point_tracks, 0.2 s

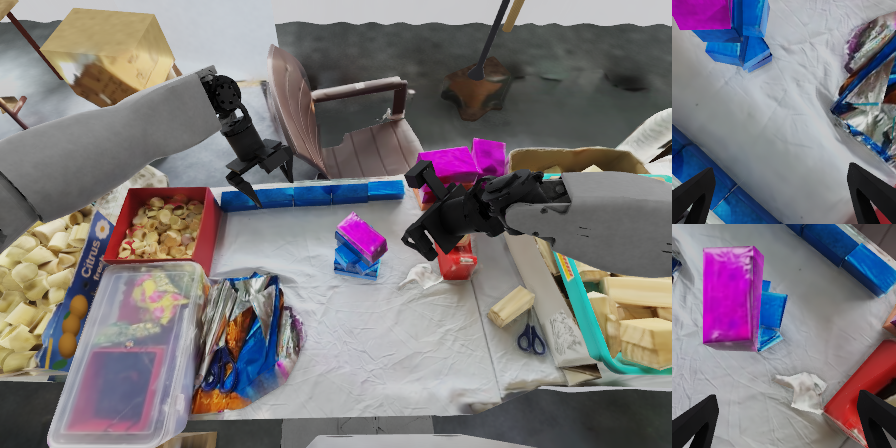R 157 3 609, -34 13 93, 70 -62 35, 84. L -130 -71 698, 36 74 57, -70 62 -35, 84. Base. Head 0 60. Camera 802, -1 -49 -87
0: (468.4, 214.9, 0.497)
1: (403.7, 243.7, 0.590)
2: (438.6, 208.2, 0.627)
10: (244.8, 140.0, 0.629)
11: (254.5, 205.1, 0.680)
12: (292.7, 176.4, 0.716)
base: (0.000, 0.000, 0.000)
head: (0.000, 1.055)

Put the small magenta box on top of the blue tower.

done
